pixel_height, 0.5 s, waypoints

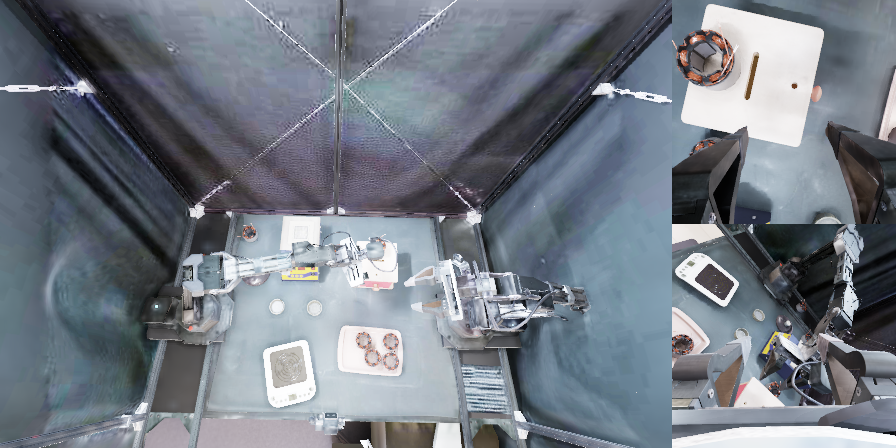R 200 747 171, -89 45 3, -33 -69 64, 65. L 104 963 312, 53 84 11, 21 -1 -98, 64. Camera 1151, 1 90 44, 100 -1 0

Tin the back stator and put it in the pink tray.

R412295404500500500501 L366249207502489493502
